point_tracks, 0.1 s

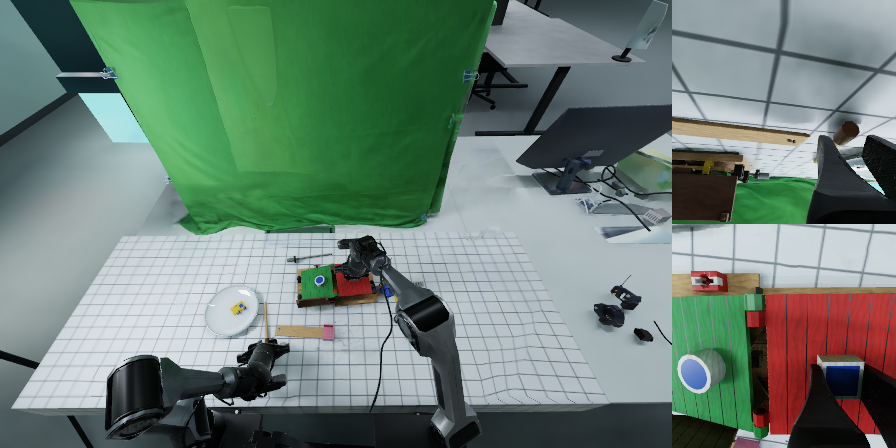R 60 178 939, -7 52 85, 99 -6 12, 30. L -212 368 841, -11 3 99, -98 16 -11, 30. Camera 899, -1 -65 -76
0: (358.3, 261.6, 0.837)
1: (346.3, 276.4, 0.936)
2: (360.6, 275.2, 0.942)
10: (260.4, 362.2, 0.722)
11: (258.7, 345.6, 0.838)
12: (275.0, 342.2, 0.844)

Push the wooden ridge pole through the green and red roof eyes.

0: (358.4, 261.7, 0.837)
1: (350.6, 276.1, 0.938)
2: (356.3, 275.6, 0.940)
10: (260.4, 359.8, 0.730)
11: (258.8, 344.2, 0.847)
12: (274.5, 340.7, 0.852)
